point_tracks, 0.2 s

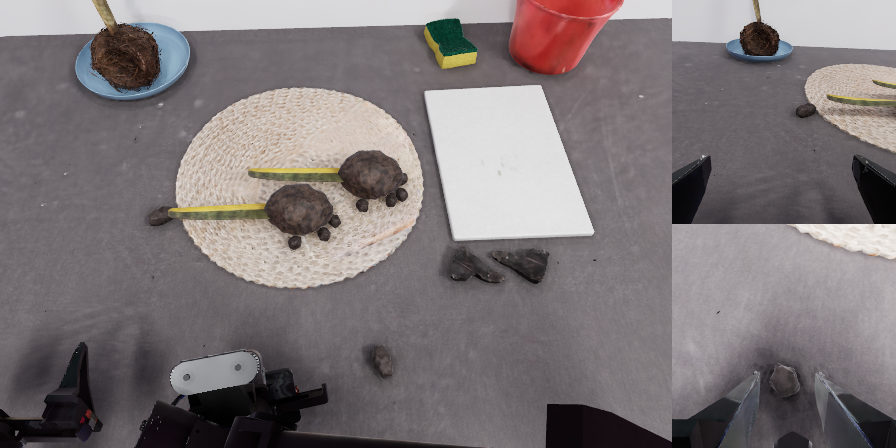R -103 184 578, -13 -15 98, 98 -18 10, 35. L -303 133 495, 2 -69 72, 100 -2 -5, 92. Camera 602, 0 -54 -84
0: (242.9, 439.4, 0.461)
1: (225.2, 385.3, 0.575)
2: (271.7, 375.2, 0.581)
10: (-31.9, 484.5, 0.408)
11: (89.1, 356.0, 0.492)
12: (-18.1, 356.8, 0.498)

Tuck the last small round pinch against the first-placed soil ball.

0: (242.5, 439.1, 0.462)
1: (235.8, 383.0, 0.579)
2: (259.4, 377.8, 0.581)
10: (-32.0, 484.5, 0.408)
11: (88.9, 355.9, 0.492)
12: (-18.2, 356.8, 0.498)
